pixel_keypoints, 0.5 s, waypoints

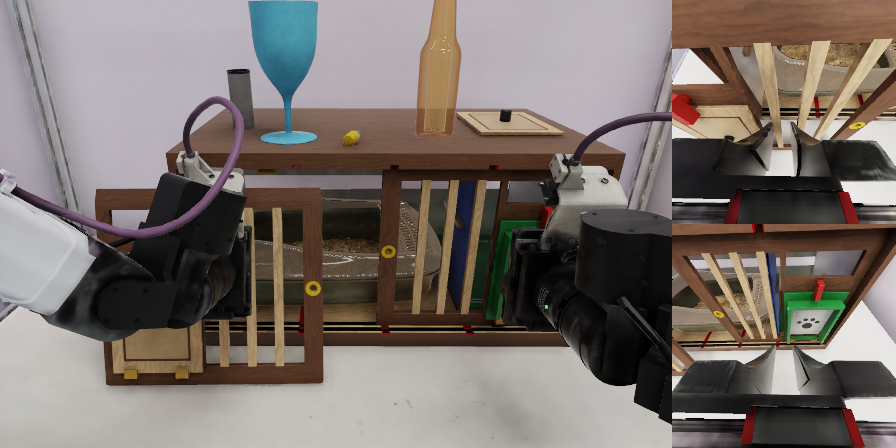R 213 65 525, 1 -32 95, 100 0 -1, 28. L -137 82 570, -3 -6 100, 100 2 3, 27. Camera 425, 0 -92 -40

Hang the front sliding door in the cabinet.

R734671500661584500707585500 L361624505405586503372586505
